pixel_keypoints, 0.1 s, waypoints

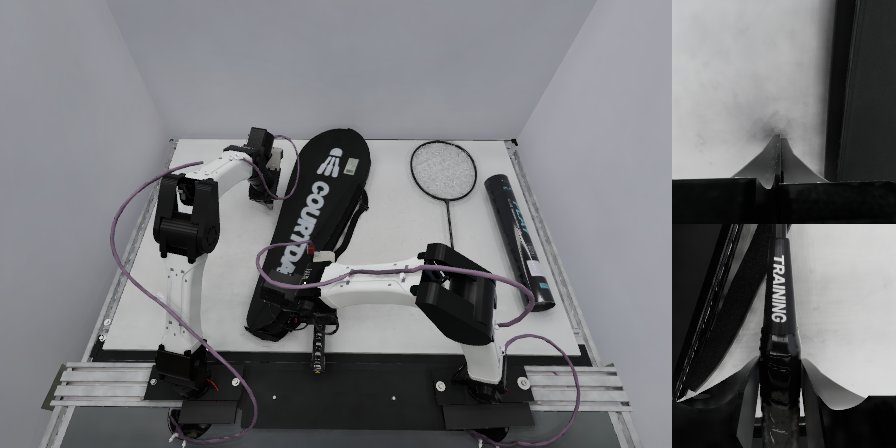R -36 215 852, 4 17 99, 100 -3 -3, 26. L -191 -59 1059, 10 22 97, 98 12 -13, 0. Camera 854, -1 -57 -82

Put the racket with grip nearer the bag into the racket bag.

R480633520479628517488628519 L422451500438470500432469500
